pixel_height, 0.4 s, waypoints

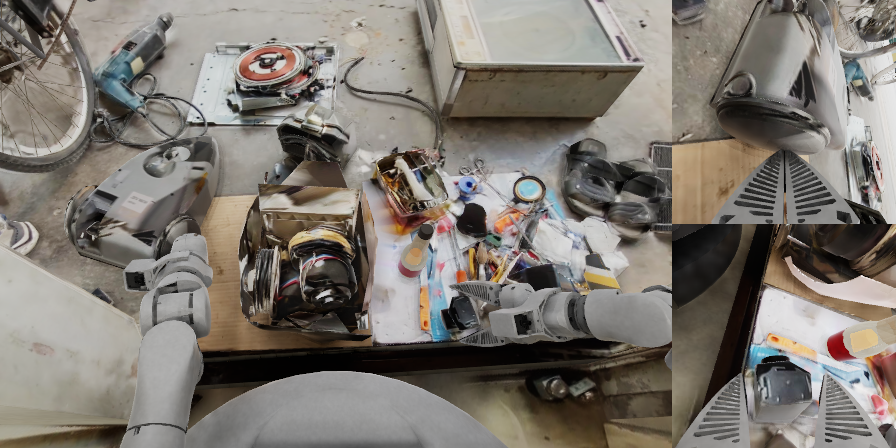R 265 777 222, -47 85 25, -16 -36 92, 101. L -309 742 372, -27 68 68, 1 -71 71, 0. Camera 827, 0 87 49, 100 0 0

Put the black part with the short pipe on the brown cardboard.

R462313049500500500482 L178238094501487501500
